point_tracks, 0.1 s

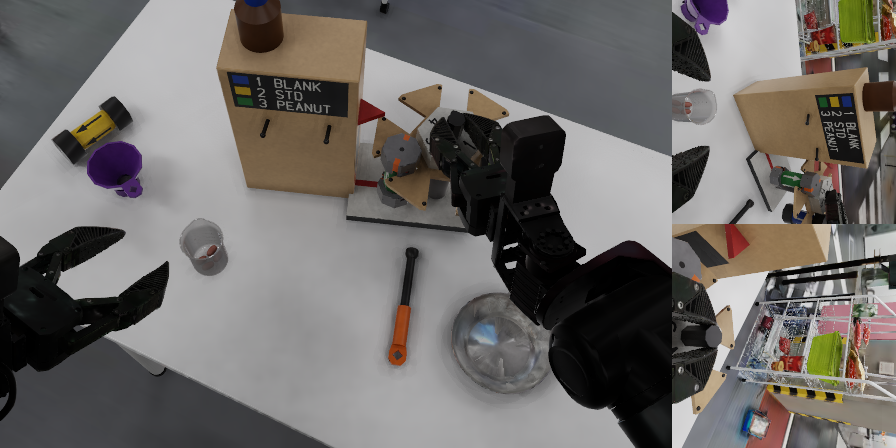R 145 -123 773, -20 -68 71, 98 -20 9, 21. L -210 29 693, 49 -42 76, 82 52 -24, 61. Camera 826, 0 -44 -90
0: (491.8, 186.2, 0.688)
1: (438.8, 126.6, 0.771)
2: (470.9, 120.6, 0.775)
10: (53.0, 307.5, 0.602)
11: (172.5, 270.4, 0.683)
12: (117.1, 231.0, 0.703)

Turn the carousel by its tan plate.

0: (508.1, 182.0, 0.691)
1: (445.1, 127.4, 0.771)
2: (465.5, 120.3, 0.775)
10: (52.9, 307.7, 0.602)
11: (172.4, 270.5, 0.684)
12: (117.1, 231.1, 0.703)
